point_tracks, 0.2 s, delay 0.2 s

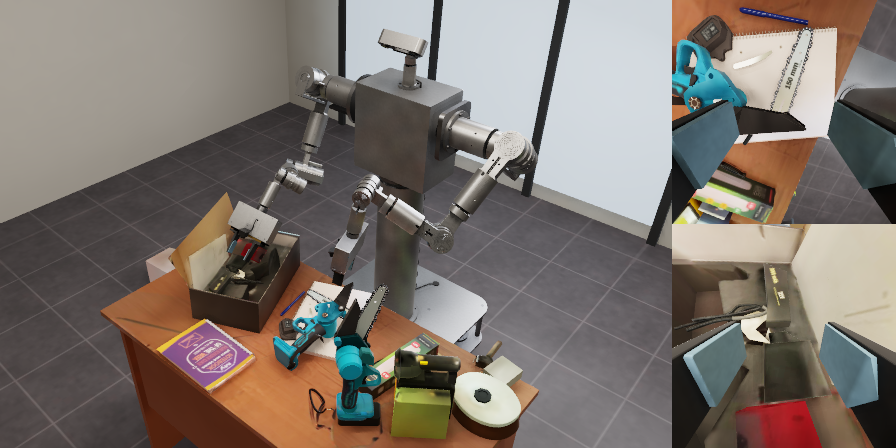R -306 93 1984, -45 89 -8, -85 -41 32, 58. L 20 145 1849, -18 76 62, 38 -53 76, 70. Camera 1330, 0 -83 -56
0: (256.8, 219.8, 1.994)
1: (249.2, 258.6, 1.972)
2: (229.3, 248.2, 1.997)
10: (350.4, 242.8, 1.774)
11: (348.3, 264.3, 1.883)
12: (337.0, 282.2, 1.815)

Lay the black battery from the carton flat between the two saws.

0: (247.7, 230.4, 1.951)
1: (241.4, 270.5, 1.933)
2: (221.2, 260.4, 1.960)
10: (333.8, 260.4, 1.843)
11: (335.9, 279.6, 1.953)
12: (316.5, 293.4, 1.898)
